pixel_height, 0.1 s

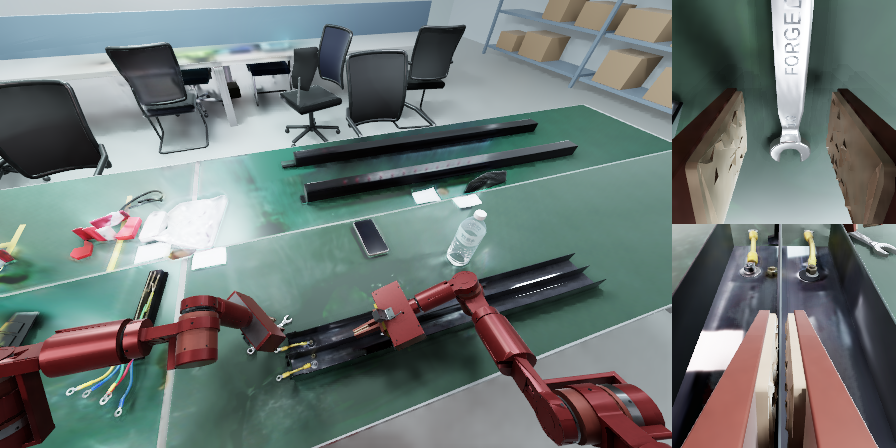R 67 671 287, -88 40 -26, -28 0 96, 2. L -150 692 309, 28 92 28, -71 0 70, 28. Base. Camera 716, 1 71 70, 100 -1 0

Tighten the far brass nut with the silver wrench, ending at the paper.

R360332045500500500498 L275327022500500500499 B500500500
